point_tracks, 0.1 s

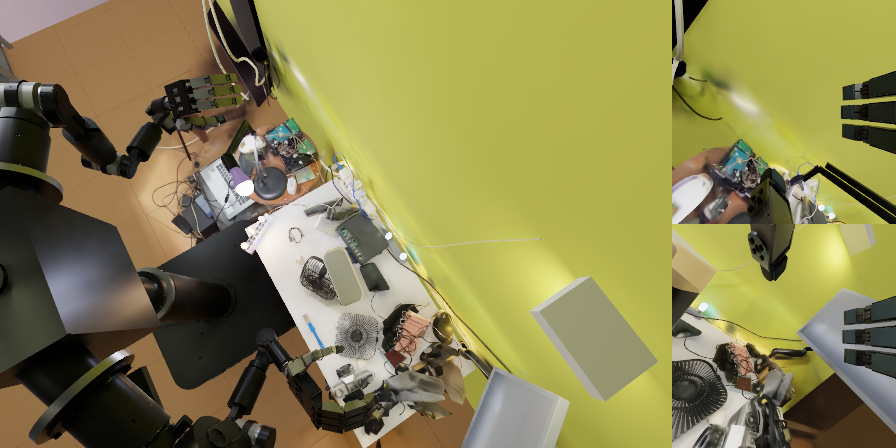R 33 398 907, 80 -38 46, -51 -83 21, 114, tips -112 -40 144, -161 -173 131, -136 -195 131, -109 -214 123. L -381 -396 1122, 65 -25 72, 54 -51 -67, 114, tips -112 41 144, -161 174 130, -135 196 130, -109 215 122. Camera 1278, 0 -26 -97
0: (311.5, 394.5, 0.852)
1: (360.5, 390.4, 0.893)
2: (335.4, 345.6, 0.920)
3: (-0.112, -0.040, 0.144)
4: (-0.161, -0.173, 0.131)
5: (-0.136, -0.195, 0.131)
6: (-0.109, -0.214, 0.123)
10: (190.9, 108.3, 1.036)
11: (231.1, 93.1, 1.077)
12: (219.0, 122.5, 1.167)
13: (-0.112, 0.041, 0.144)
14: (-0.161, 0.174, 0.130)
15: (-0.135, 0.196, 0.130)
16: (-0.109, 0.215, 0.122)

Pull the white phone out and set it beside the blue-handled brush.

0: (312.1, 393.7, 0.852)
1: (360.8, 389.0, 0.895)
2: (335.5, 344.7, 0.921)
